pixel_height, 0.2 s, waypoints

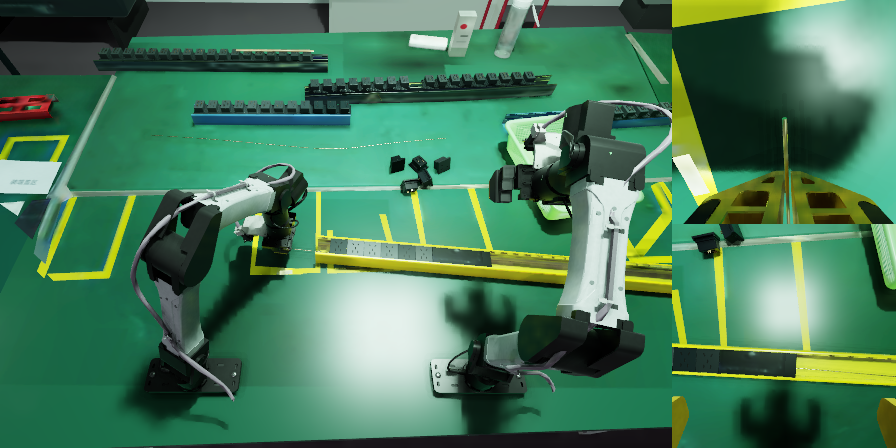R 370 593 463, 3 88 48, 100 -1 -4, 94. L -130 874 502, 0 100 3, 12 -3 99, 2. Camera 907, 1 84 55, 100 -1 0

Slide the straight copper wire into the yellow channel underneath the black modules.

R525192314500500500500 L290251018496495506498
